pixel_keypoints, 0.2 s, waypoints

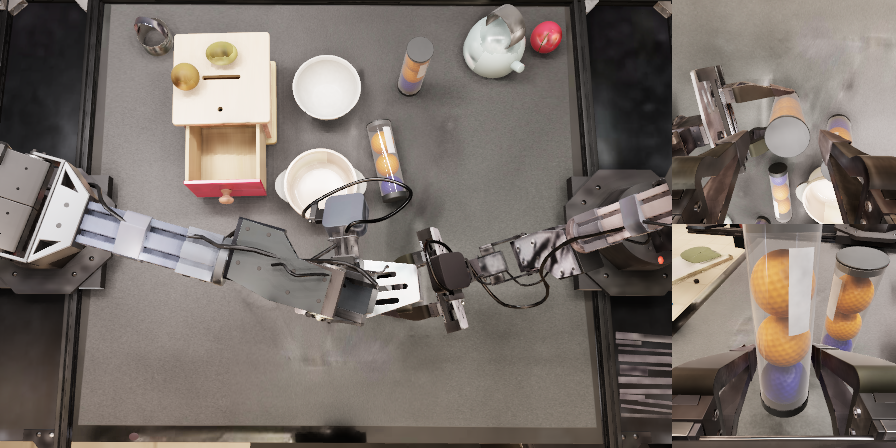R 72 110 851, -90 31 32, -26 -94 20, 41. L 50 97 752, 28 13 95, -95 14 26, 61. Camera 943, 0 -18 -98

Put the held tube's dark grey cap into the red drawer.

R625575500550619505546600495 L515609515522611506551606521
